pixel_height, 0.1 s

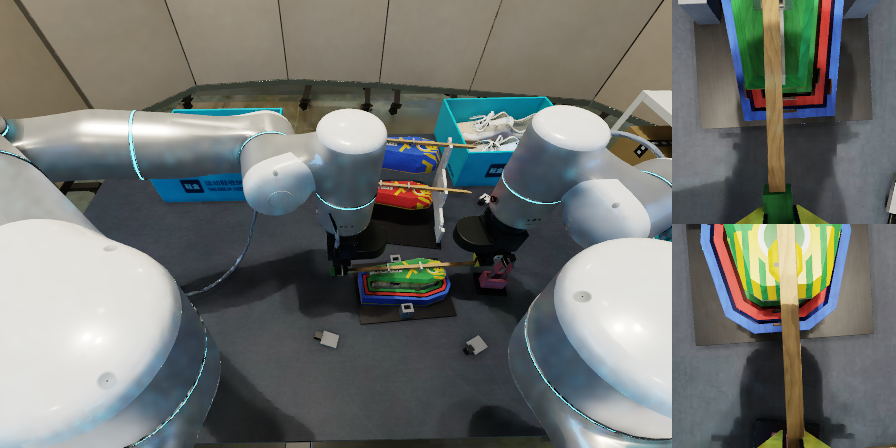R 340 632 376, -1 100 -1, -4 1 100, 8. L 7 628 353, 1 100 0, 3 0 -100, 14. Camera 736, 0 79 61, 100 0 0

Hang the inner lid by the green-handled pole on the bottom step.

R473250108501510499492 L334245110500509500486
